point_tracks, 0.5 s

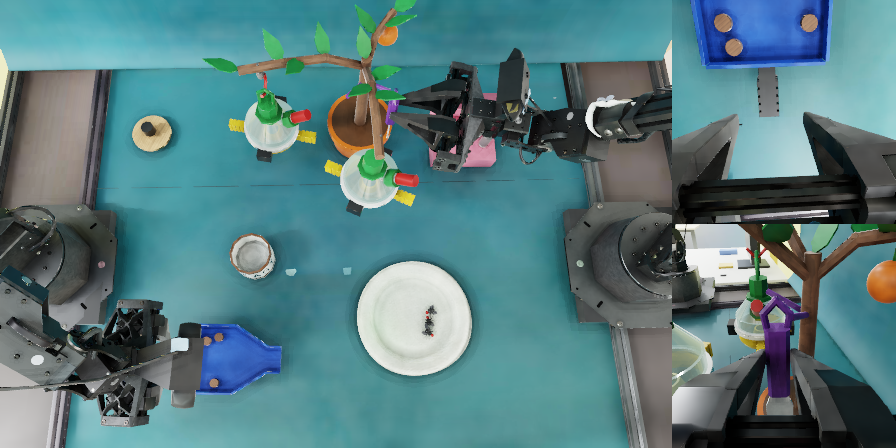R 93 -167 690, -98 -18 4, 19 -95 26, 17. L -244 192 679, 17 27 95, -2 96 -27, 47. Camera 796, 0 -26 -97
0: (483.2, 123.0, 0.686)
1: (398.3, 119.9, 0.686)
2: (402.3, 96.9, 0.695)
10: (111.6, 360.0, 0.565)
11: (160.5, 384.6, 0.670)
12: (166.2, 335.5, 0.688)

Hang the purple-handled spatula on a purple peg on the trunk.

0: (484.1, 117.9, 0.686)
1: (400.2, 108.7, 0.688)
2: (402.5, 96.4, 0.693)
10: (111.7, 360.0, 0.565)
11: (160.5, 384.1, 0.670)
12: (166.0, 335.9, 0.688)
